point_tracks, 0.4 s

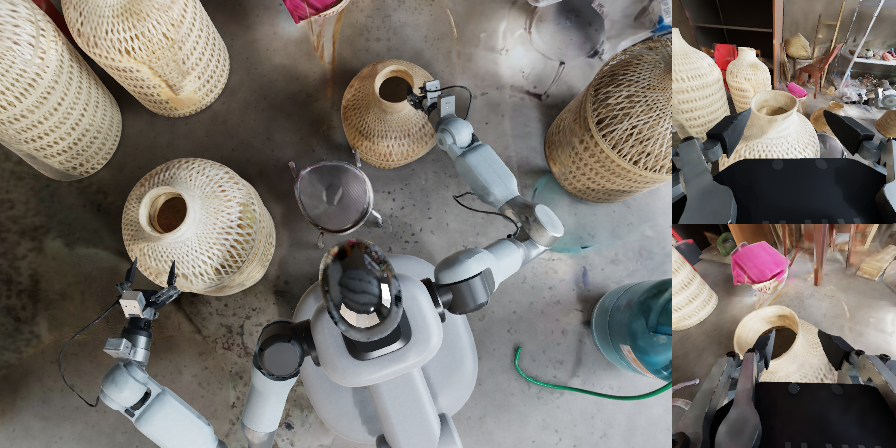R 261 -448 1721, -26 -67 70, 96 -25 11, 57. L -437 86 1289, 9 -90 42, 99 5 -11, 92. Camera 1963, -7 -16 -98
0: (431.0, 104.1, 1.637)
1: (405.5, 87.8, 1.717)
2: (428.0, 82.6, 1.726)
10: (143.1, 307.7, 1.238)
11: (177.5, 260.9, 1.283)
12: (133.0, 258.3, 1.295)

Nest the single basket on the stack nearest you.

0: (429.3, 101.3, 1.647)
1: (404.0, 85.5, 1.727)
2: (426.6, 80.2, 1.736)
